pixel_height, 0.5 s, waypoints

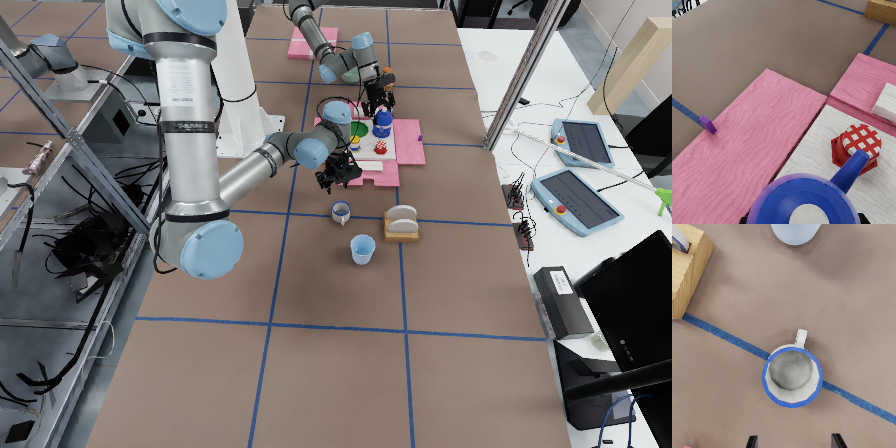R 4 892 756, 0 100 0, -92 0 -40, 58. L 195 922 1141, 32 82 -48, -84 0 -55, 77. Camera 1004, 0 83 56, 100 0 0

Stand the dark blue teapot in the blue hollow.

R337188113500500500501 L383124068500500500459
